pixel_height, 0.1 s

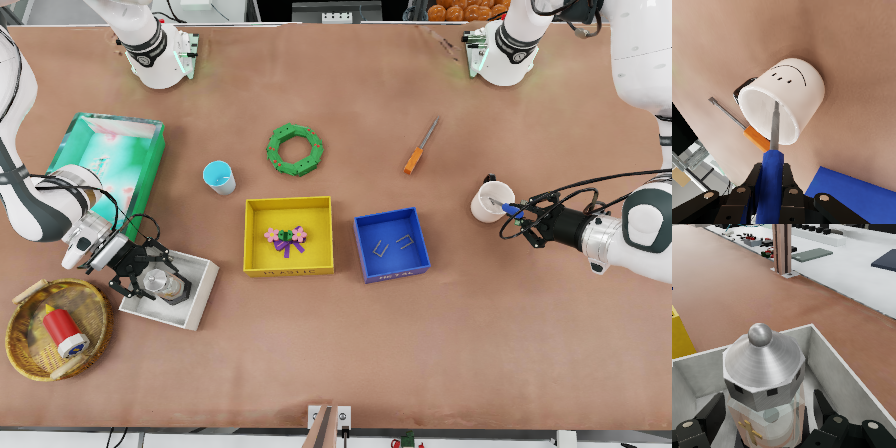R -425 963 177, 70 53 -48, -57 0 -82, 78. L 407 889 335, -53 66 54, -17 53 -83, 20. Camera 1039, -1 95 32, 100 1 0

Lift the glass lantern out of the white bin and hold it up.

R166284077500500500499 L513212135498502501480
